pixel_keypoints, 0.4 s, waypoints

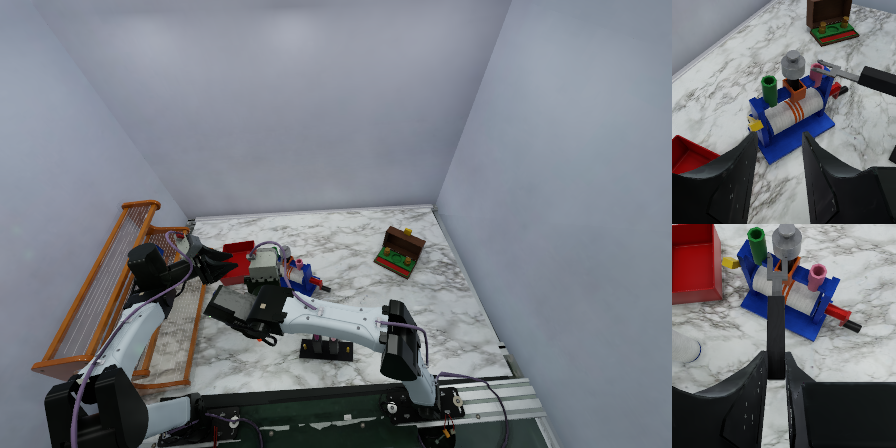R -166 164 712, -5 -37 93, 100 -7 2, 15. L -302 103 768, 82 -38 44, 57 60 -56, 35. Camera 879, -2 -68 -74

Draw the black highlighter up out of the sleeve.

R429631513436583509444583508 L352582500400564497392542503
